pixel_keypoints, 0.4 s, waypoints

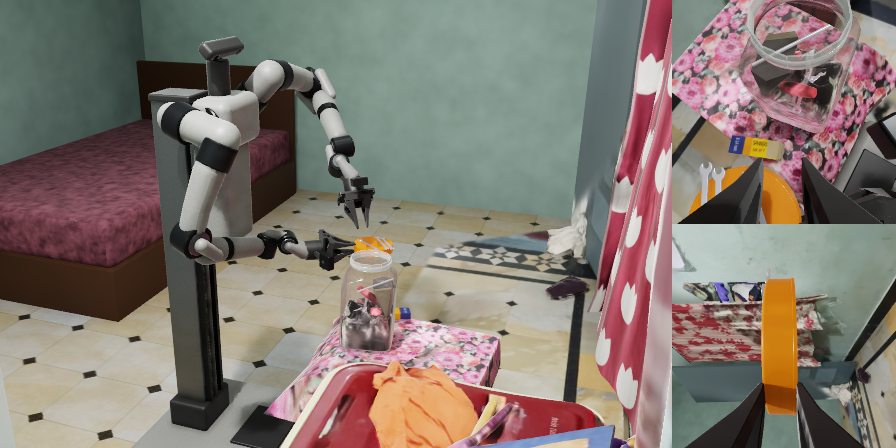R 45 68 2040, 98 -6 20, -2 94 35, 20. L 72 0 1964, 19 92 -35, -98 14 -16, 24. Camera 950, 0 -94 -34

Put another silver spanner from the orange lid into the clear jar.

R475539500516529501515541499 L507464560514510544530505551
